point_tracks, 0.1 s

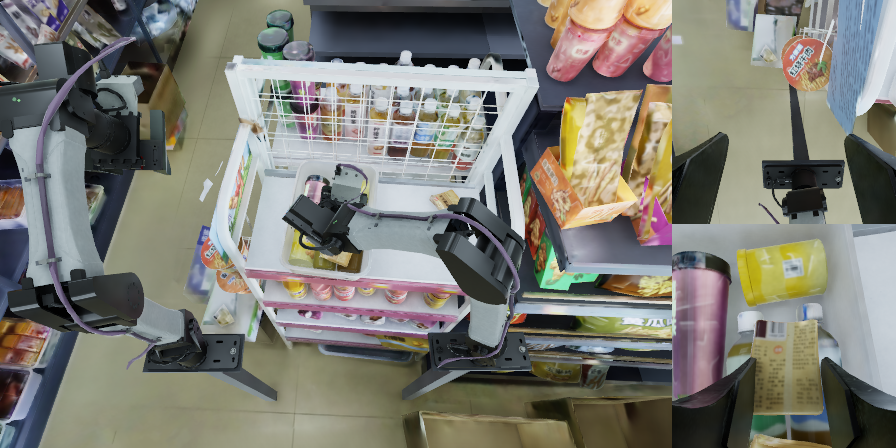R 22 -29 911, 21 -50 84, 97 21 -12, 47. L -357 -104 709, 2 0 100, 100 1 -2, 87. Camera 898, -2 -48 -88
0: (334.7, 238.6, 0.810)
1: (331.4, 209.0, 0.915)
2: (359.2, 214.8, 0.907)
10: (101.5, 155.8, 0.589)
11: (171.0, 167.5, 0.708)
12: (113.4, 167.2, 0.710)

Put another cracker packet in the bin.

0: (331.4, 241.5, 0.815)
1: (333.4, 209.3, 0.915)
2: (358.5, 216.2, 0.906)
10: (101.5, 155.8, 0.589)
11: (171.0, 167.6, 0.708)
12: (113.4, 167.3, 0.710)
